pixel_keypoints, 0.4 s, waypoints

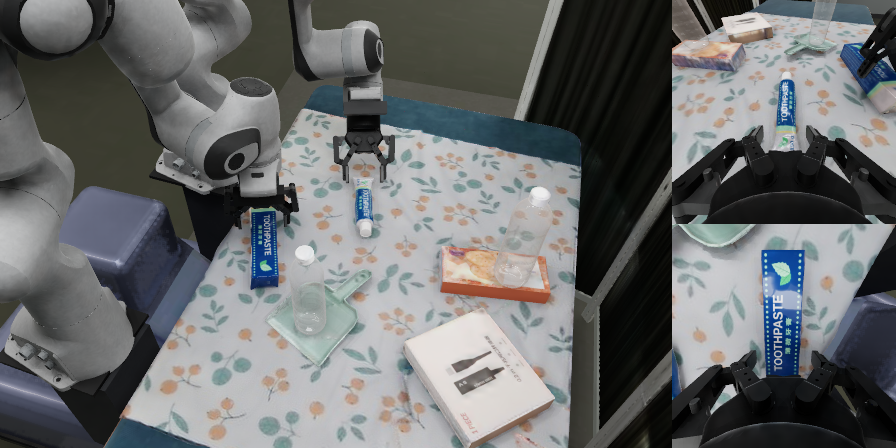R -150 -2 1172, -4 68 74, -99 5 -10, 85. L 63 -103 1272, 2 100 5, -100 2 -1, 68. Camera 903, 0 -68 -74

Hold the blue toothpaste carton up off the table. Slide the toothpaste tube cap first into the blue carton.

R425441508453502507403506507 L527358504507440504549439504
